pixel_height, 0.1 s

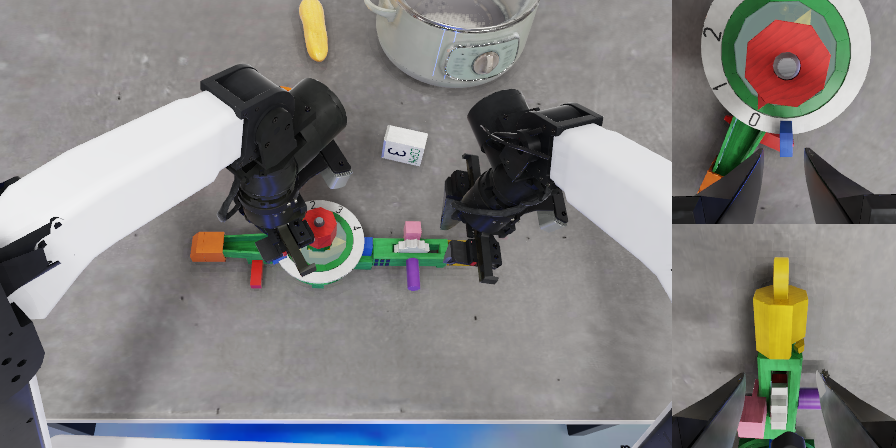R 154 648 314, -27 96 0, -2 0 -100, 44. L -63 601 293, 0 100 1, 47 1 -88, 25. Camera 706, 1 89 46, 100 -2 0

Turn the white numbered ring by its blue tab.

R443246044500499500501 L275241103499500500499
